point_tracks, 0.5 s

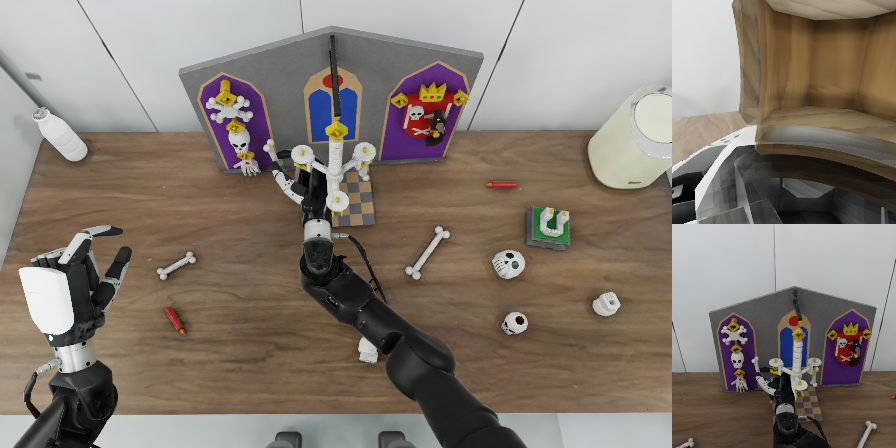R -113 -120 850, -89 -45 9, 45 -81 36, 8, tips -6 142 174, -4 170 169, -12 129 110, -34 125 105, -51 127 109. L -318 25 665, 57 -56 60, -10 -77 -63, 23, tips 52 134 169, 48 179 163, 41 131 105, 62 128 97, 78 128 96. Camera 849, 0 -41 -91
0: (332.5, 188.7, 0.840)
1: (272.3, 166.0, 0.845)
2: (279.7, 154.6, 0.855)
3: (-0.006, 0.142, 0.174)
4: (-0.004, 0.170, 0.169)
5: (-0.012, 0.129, 0.110)
6: (-0.034, 0.125, 0.105)
7: (-0.051, 0.127, 0.109)
10: (41.9, 294.6, 0.593)
11: (114.3, 230.2, 0.651)
12: (125.9, 251.8, 0.678)
13: (0.052, 0.134, 0.169)
14: (0.048, 0.179, 0.163)
15: (0.041, 0.131, 0.105)
16: (0.062, 0.128, 0.097)
17: (0.078, 0.128, 0.096)

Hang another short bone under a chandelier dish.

0: (342.5, 193.0, 0.839)
1: (283.4, 168.2, 0.846)
2: (288.7, 160.1, 0.853)
10: (41.8, 294.6, 0.593)
11: (113.3, 228.3, 0.649)
12: (126.8, 253.5, 0.680)
13: (0.052, 0.135, 0.169)
14: (0.048, 0.178, 0.163)
